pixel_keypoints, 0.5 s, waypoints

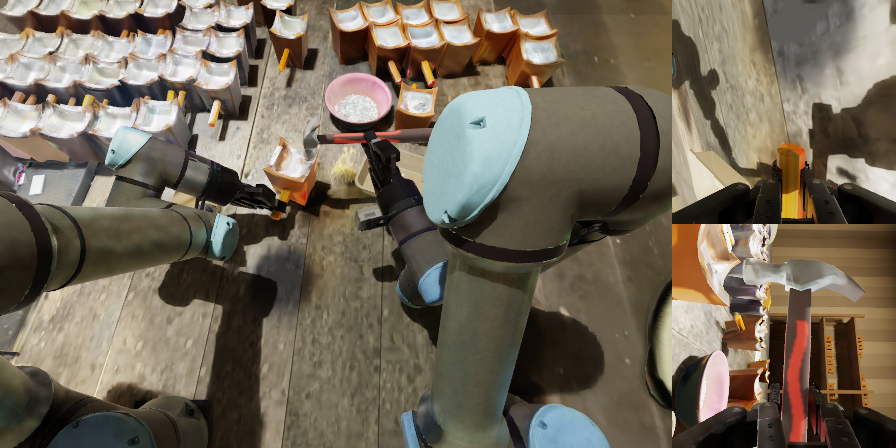R 66 -158 685, -35 -85 39, 1 -42 -91, 26. L -127 -38 777, 72 28 63, -67 8 74, 15. Camera 755, 1 -42 -91

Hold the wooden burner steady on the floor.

R591415470568360492567348530 L393446500440475493445474507
